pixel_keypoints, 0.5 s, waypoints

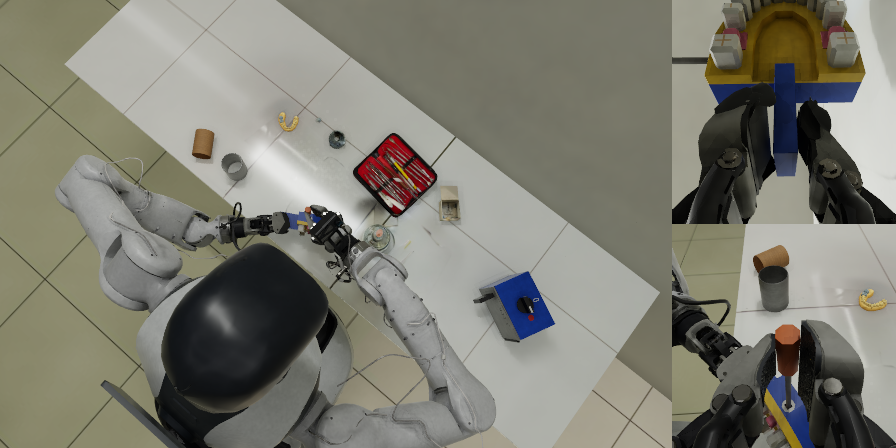R -64 -30 1130, -71 -65 29, 70 -70 14, 13. L -138 -1 1290, 100 -9 4, -2 19 98, 13. Camera 1348, 0 -19 -98

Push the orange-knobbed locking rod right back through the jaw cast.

R508536558473494558478487557 L407505500451501495450499505
